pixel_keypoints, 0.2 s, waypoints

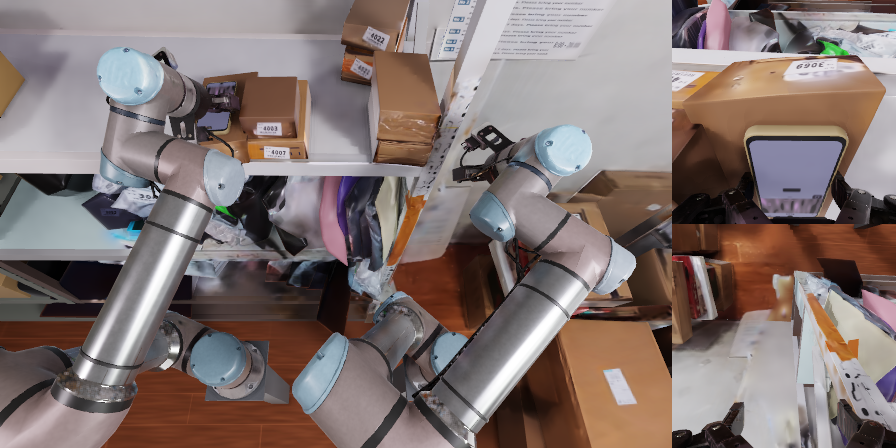R 335 -112 825, -2 -1 100, -100 4 -2, 88. L -273 -258 784, 5 -18 98, -100 4 6, 77. Camera 1186, 2 -49 -87

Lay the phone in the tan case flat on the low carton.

L355316500356331500403327499
